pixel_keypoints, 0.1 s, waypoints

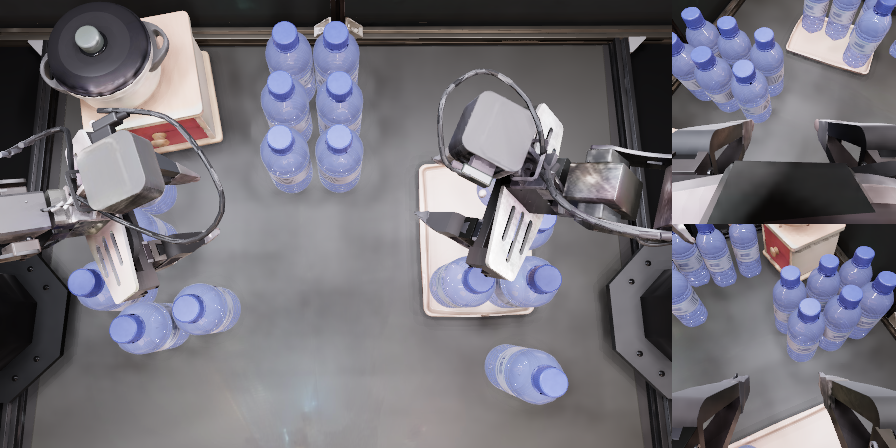R 98 -36 490, -65 -13 75, 37 -92 17, 56. L -139 -19 495, 66 -13 74, 38 91 -17, 55. Camera 688, -1 -18 -98

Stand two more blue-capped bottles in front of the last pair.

R740504481603530484632422486 L219534487362560487337452489
